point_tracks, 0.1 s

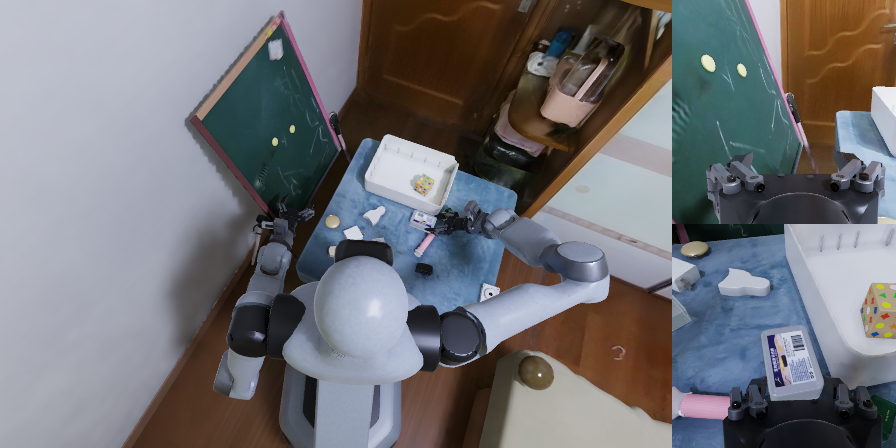R 360 -3 1425, -56 -2 83, 57 -73 37, 63. L -128 -99 1361, 22 -70 68, 97 21 -10, 90. Camera 1289, 1 -46 -89
0: (456.5, 223.9, 1.326)
1: (425.1, 231.1, 1.410)
2: (435.5, 215.3, 1.441)
10: (290.8, 219.5, 1.279)
11: (315.4, 199.9, 1.355)
12: (286.4, 193.8, 1.366)

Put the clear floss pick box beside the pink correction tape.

0: (460.4, 221.7, 1.306)
1: (431.1, 225.2, 1.397)
2: (436.4, 217.2, 1.413)
